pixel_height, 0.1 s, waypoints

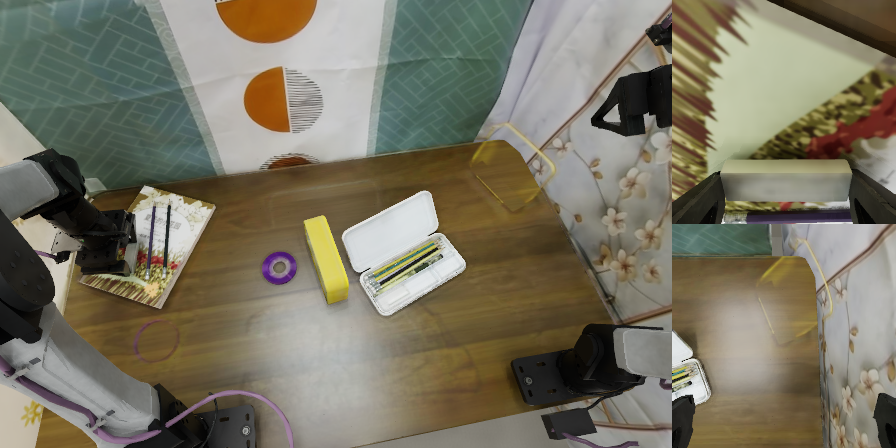R 394 342 346, -6 88 48, 99 -1 15, 90. L -405 634 267, 1 100 -2, -10 2 100, 63. Camera 665, 0 88 47, 100 0 0

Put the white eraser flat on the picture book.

R606121304495481494500 L126255036500500500511
